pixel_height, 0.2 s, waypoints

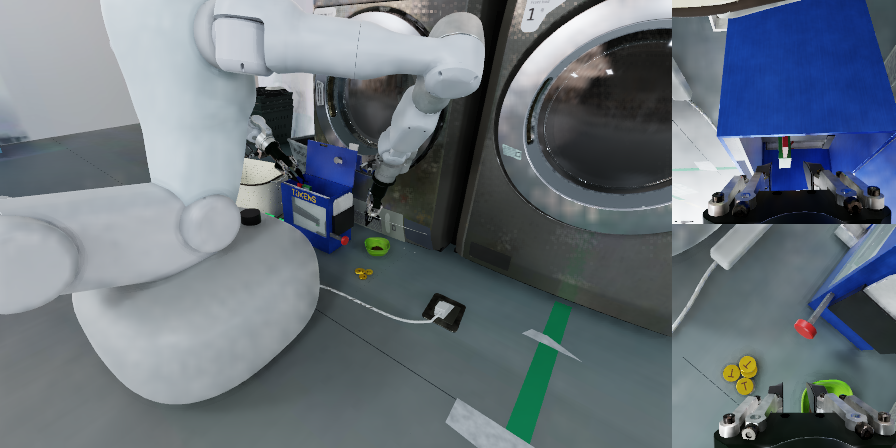R 101 530 965, -21 94 25, 2 -25 97, 22. L -144 481 1222, 65 53 -54, 64 0 77, 29. Camera 728, 0 49 87, 100 0 0

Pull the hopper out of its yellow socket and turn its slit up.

R364228180503477486501 L300180246500501500501
